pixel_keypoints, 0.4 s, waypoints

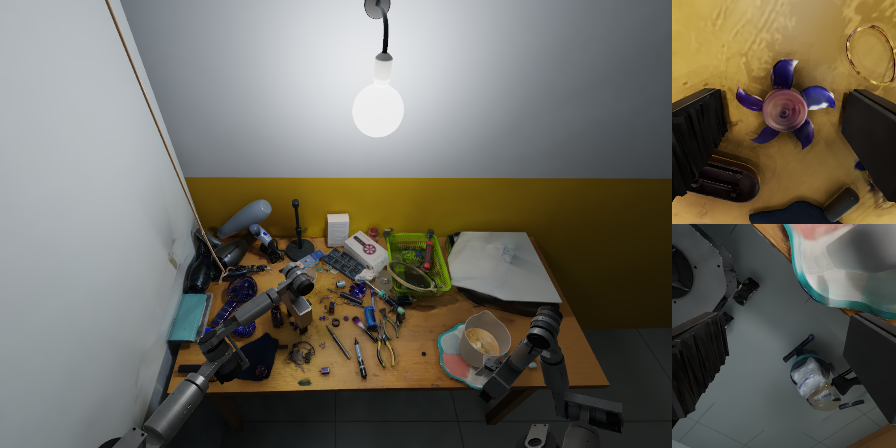R 446 463 988, -3 70 71, 76 -45 47, 72. L -135 343 1222, -2 70 71, 57 59 -57, 72. Camera 1133, 2 -70 -71

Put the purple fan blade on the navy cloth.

R672717500 L460620504469663502454631506
